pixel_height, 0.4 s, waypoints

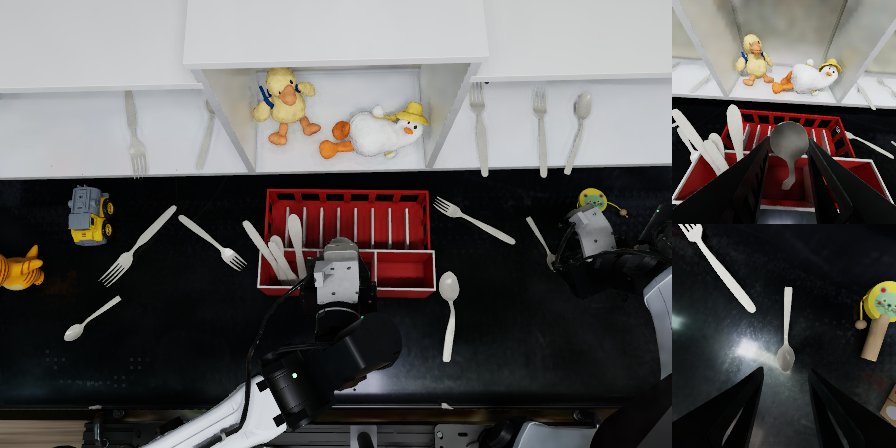R 385 795 151, -13 94 30, 92 0 38, 43. L -3 666 144, 4 37 93, 100 -7 -2, 36. Camera 848, -2 96 27, 100 2 0

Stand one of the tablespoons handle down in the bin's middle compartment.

R569262054500500500501 L337258143499497508496
